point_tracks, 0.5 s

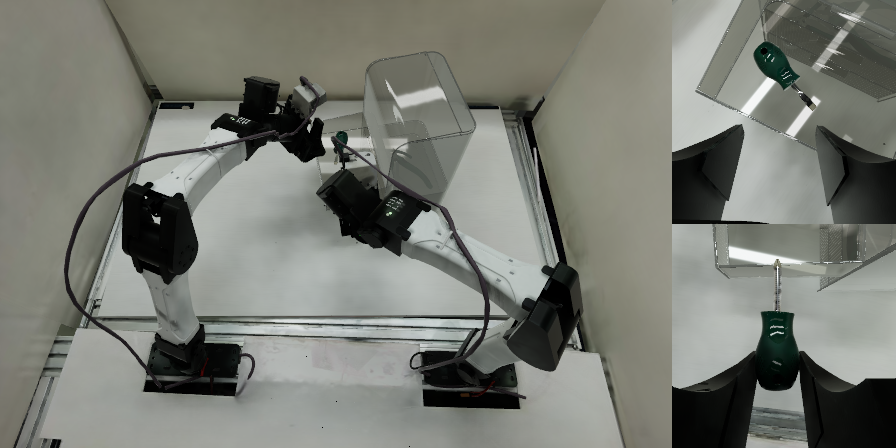R 46 -14 809, -6 -27 96, 99 -16 2, 34. L -54 -199 920, 70 -17 70, 59 68 -43, 63. Camera 913, -1 -47 -88
0: (365.6, 234.4, 0.694)
1: (345.3, 219.5, 0.809)
2: (370.4, 215.3, 0.810)
10: (273.0, 141.7, 0.836)
11: (323.5, 151.3, 0.902)
12: (304.0, 130.9, 0.938)

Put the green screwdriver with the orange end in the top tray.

0: (338.9, 175.3, 0.735)
1: (336.0, 162.7, 0.849)
2: (352.1, 161.4, 0.844)
10: (251.4, 155.6, 0.874)
11: (306.0, 175.4, 0.895)
12: (297.8, 141.4, 0.946)
